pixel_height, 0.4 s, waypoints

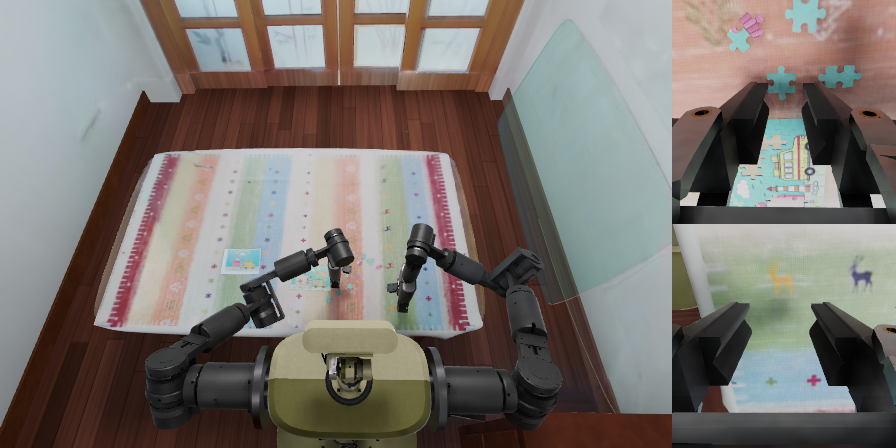R 196 1243 441, 0 100 0, 7 0 100, 40. L -26 1306 544, 0 100 1, -9 1 -100, 23. Camera 1331, -2 86 52, 100 2 0

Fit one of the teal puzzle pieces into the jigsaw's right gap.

R400300088500500500502 L337280018500500500491
